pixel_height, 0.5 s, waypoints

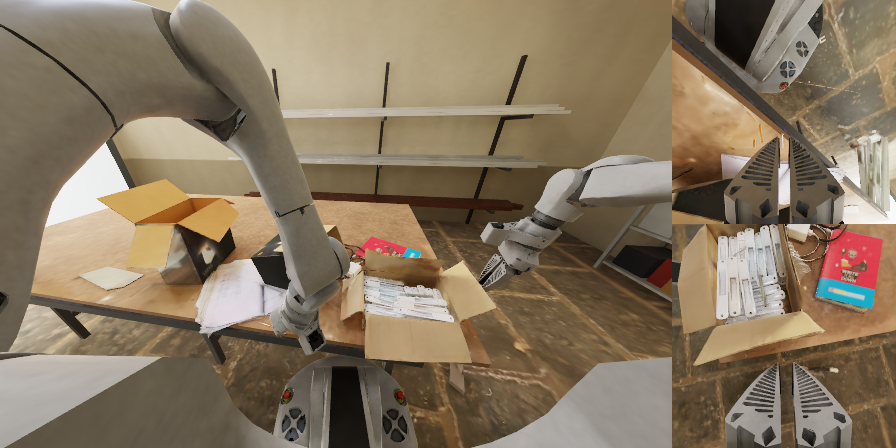R 472 444 451, -18 98 13, 34 -6 94, 21. L -157 536 360, -35 88 32, -74 -5 -67, 16. Base. Camera 566, 0 45 89, 100 0 0

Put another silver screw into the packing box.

R484284121500500500501 L284331018500500500502 B500500500
